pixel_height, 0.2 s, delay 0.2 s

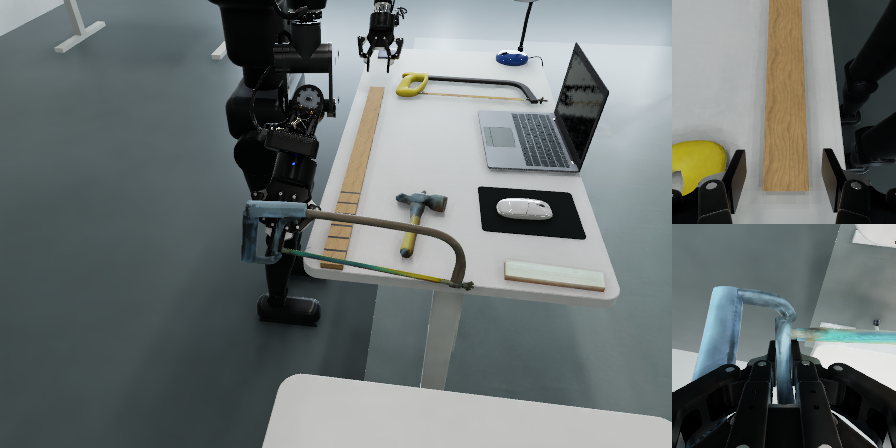R -122 611 700, -25 69 -67, 97 18 -18, 14. L 113 625 1517, -11 79 -61, -99 0 17, 58. Camera 703, -1 63 78, 100 2 0

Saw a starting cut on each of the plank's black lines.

R276244091500500500486 L378078052500500500501
